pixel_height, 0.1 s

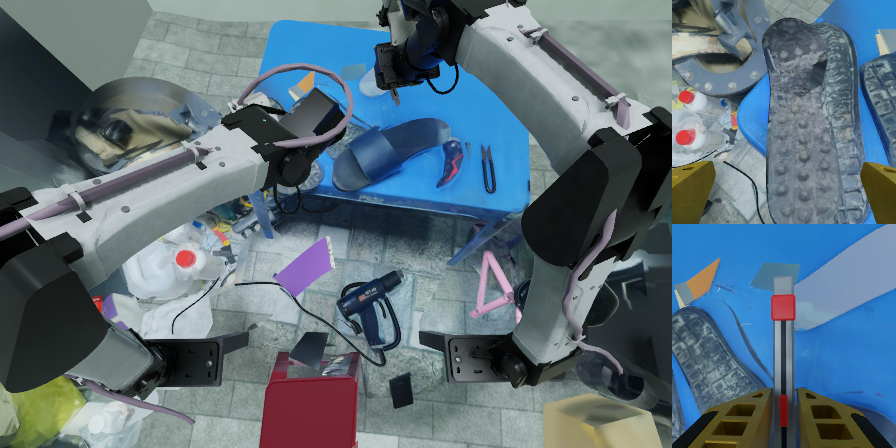R 104 478 427, -18 87 45, 96 6 27, 14. L -122 515 284, -34 78 53, 85 2 52, 93. Camera 609, 0 96 28, 100 -1 0

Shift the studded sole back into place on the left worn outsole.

R390074134501500501486 L273149095504497503501
